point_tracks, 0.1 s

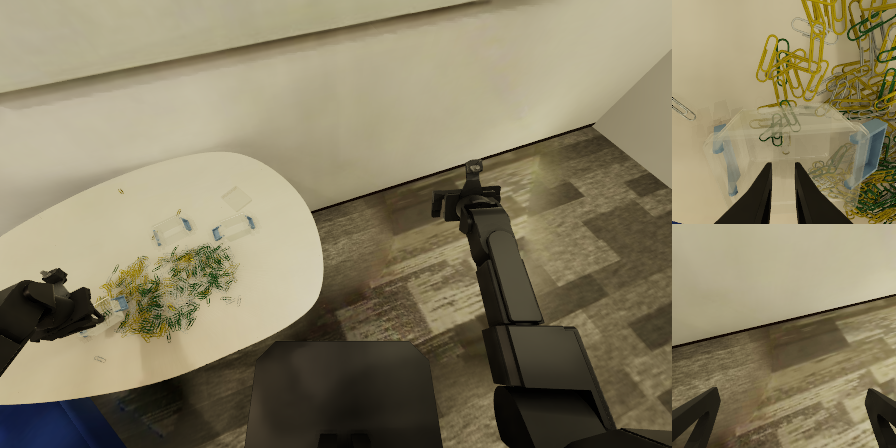R 305 -77 643, 10 -44 89, 99 -6 -14, 99. L -555 224 587, 1 51 86, 83 -48 28, 15. Base. Camera 659, 0 -49 -87
0: (474.8, 212.7, 0.536)
1: (432.1, 195.5, 0.652)
2: (481.7, 191.6, 0.635)
10: (43.6, 309.6, 0.483)
11: (103.6, 316.6, 0.592)
12: (87.0, 325.5, 0.582)
base: (0.000, 0.000, 0.000)

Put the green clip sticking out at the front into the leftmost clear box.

10: (33.4, 308.7, 0.467)
11: (97.0, 316.3, 0.575)
12: (80.0, 325.5, 0.565)
